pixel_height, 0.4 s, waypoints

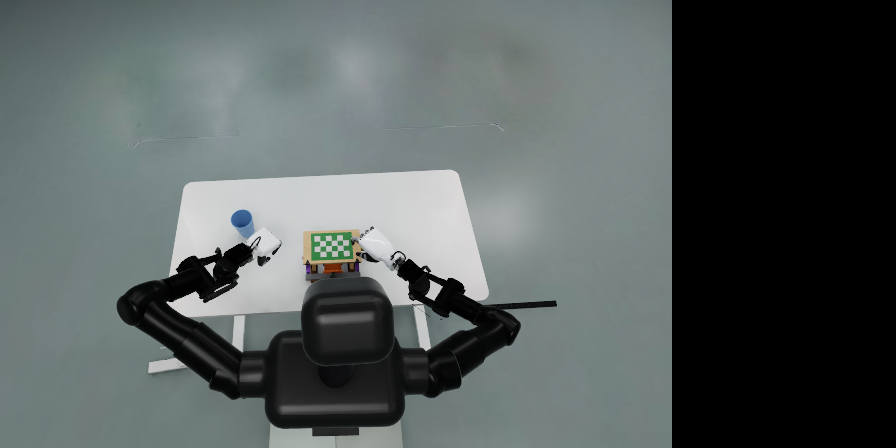R 61 1120 496, -76 65 7, -40 -54 74, 27, tips -45 123 184, -47 171 203, -49 123 148, -68 130 138, -88 137 128. L -219 1139 480, 16 98 -11, 58 0 81, 12, tips 36 116 189, 39 166 199, 43 125 148, 65 130 140, 85 134 133. Camera 1309, 0 88 47, 100 0 0

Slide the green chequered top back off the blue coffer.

R341253197495485502506t500501500i500500500 L255258169501497502499t500499500i500500500
